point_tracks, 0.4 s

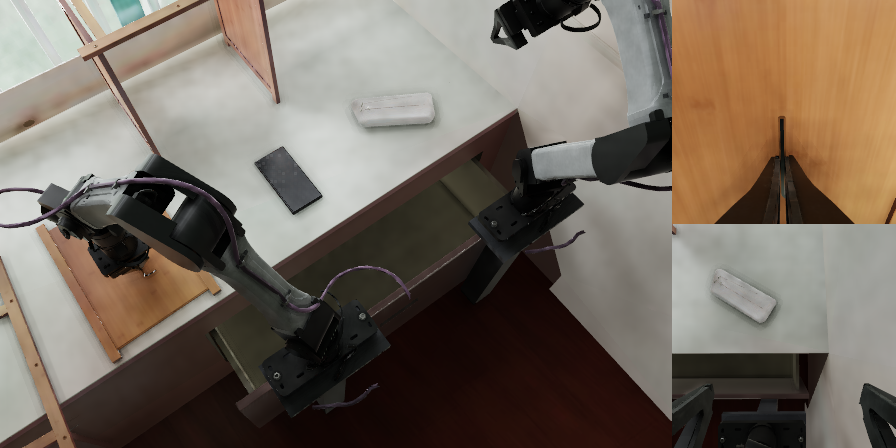R 297 -325 926, -25 4 97, 81 -53 23, 90. L -372 75 1072, 1 43 90, 80 -54 25, 3. Camera 1013, 0 -43 -90
0: (566.8, -8.6, 0.810)
1: (493.8, 39.0, 0.913)
2: (543.8, 8.6, 0.939)
10: (114.5, 238.3, 0.963)
11: (142.7, 260.7, 1.075)
12: (132.0, 267.5, 1.069)

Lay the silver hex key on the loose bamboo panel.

0: (566.8, -8.6, 0.810)
1: (493.8, 38.9, 0.913)
2: (543.8, 8.5, 0.939)
10: (114.3, 237.8, 0.964)
11: (147.3, 257.8, 1.077)
12: (127.4, 270.3, 1.067)
